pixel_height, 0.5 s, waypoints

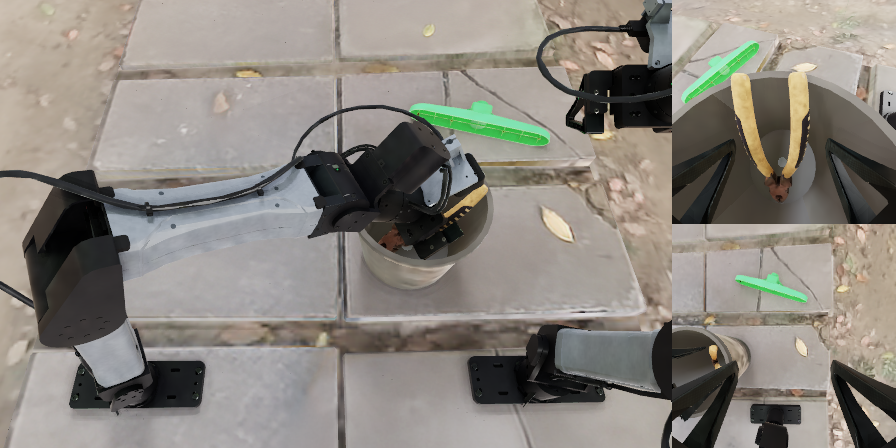R 351 408 367, -2 89 46, 100 1 3, 98. L 158 552 321, 65 68 34, 40 6 -91, 98. Camera 712, 1 89 46, 100 -1 0

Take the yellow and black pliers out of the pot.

L442204144505490501500
